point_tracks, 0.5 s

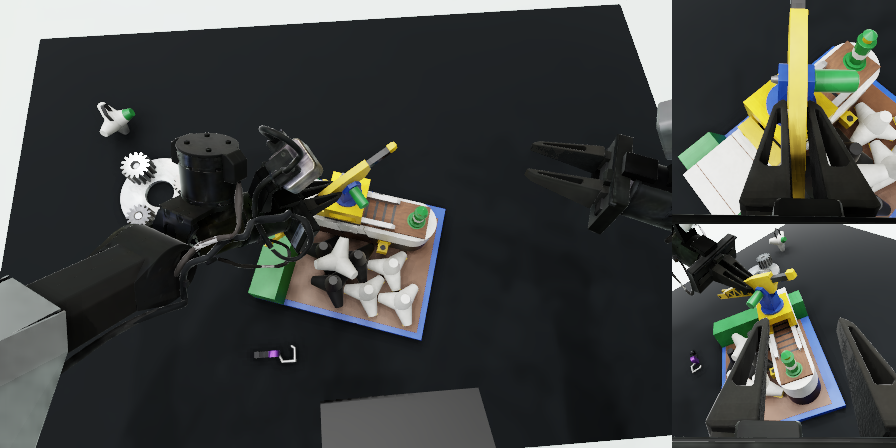R 227 -70 455, -90 -35 25, 43 -73 53, 39. L -8 -43 542, 74 -29 61, 53 81 -26, 10. Camera 677, 0 -30 -95
0: (659.4, 197.6, 0.425)
1: (535.9, 179.0, 0.439)
2: (544.9, 144.4, 0.470)
10: (251.3, 216.7, 0.469)
11: (335.7, 200.5, 0.538)
12: (323.8, 182.7, 0.546)

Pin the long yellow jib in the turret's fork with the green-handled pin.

0: (705.8, 251.6, 0.405)
1: (572.7, 238.8, 0.422)
2: (584.2, 189.3, 0.439)
10: (251.2, 216.7, 0.469)
11: (333.6, 197.4, 0.539)
12: (325.7, 185.5, 0.545)
